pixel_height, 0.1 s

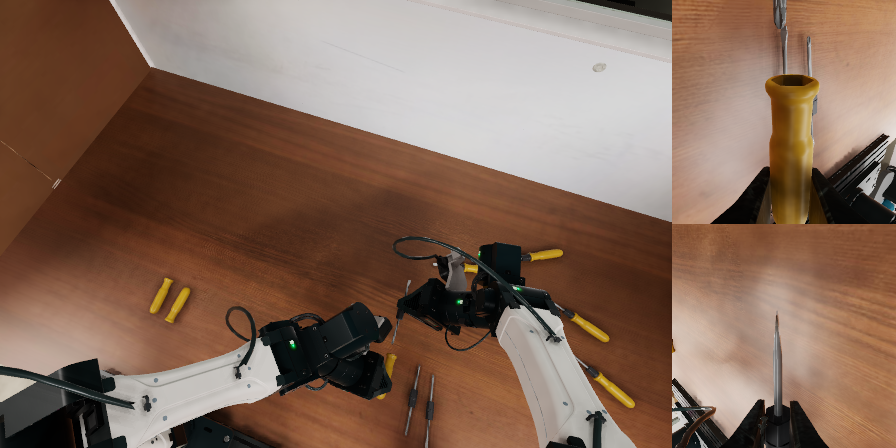R 130 685 144, -66 72 21, 68 69 -25, 11. L 77 685 9, 65 72 -25, 67 -70 -24, 17. Camera 771, 0 91 41, 100 0 0

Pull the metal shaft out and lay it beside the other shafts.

R416316083496501489489 L381383084500500501483
